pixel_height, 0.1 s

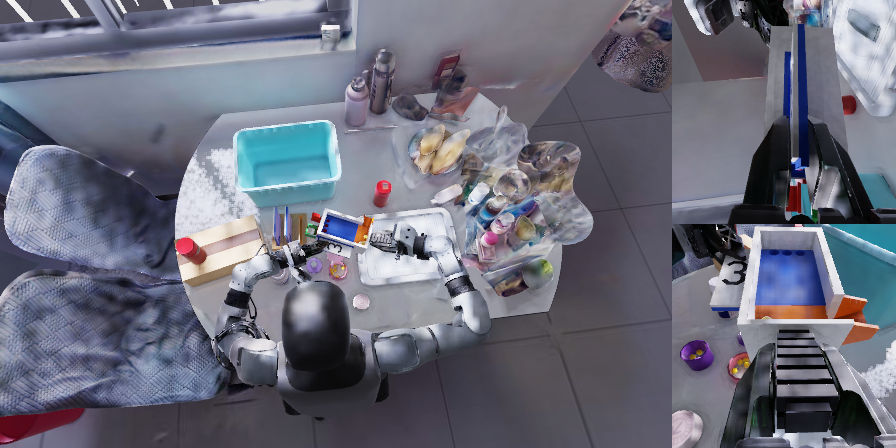R 99 897 318, -91 32 25, 27 1 96, 22. L -34 890 301, 92 12 37, -14 99 2, 8. Camera 1068, -1 93 37, 100 1 0

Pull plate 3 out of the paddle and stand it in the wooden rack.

R375239171500500500478 L325246177500500500496
